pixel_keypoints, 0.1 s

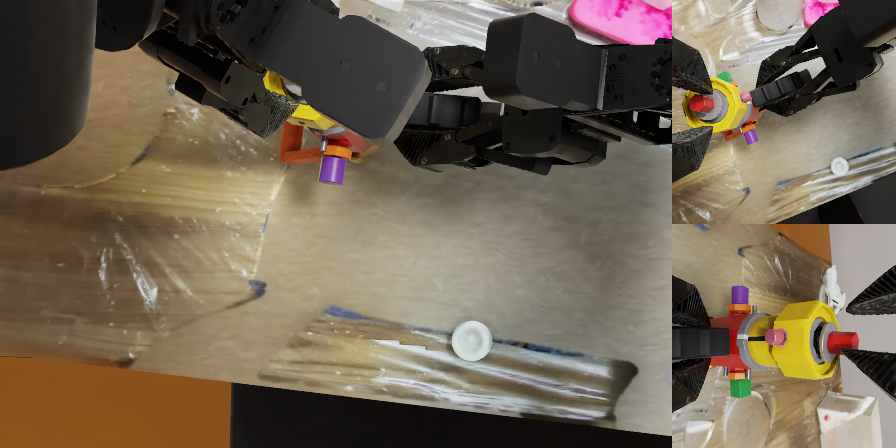R 50 -84 855, -70 -3 71, 12 -99 8, 26. L -25 -97 741, 24 11 96, -50 86 3, 32. Camera 901, -25 -8 -96

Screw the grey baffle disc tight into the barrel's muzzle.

R696322500564353501567315499 L403193495441321497484211496
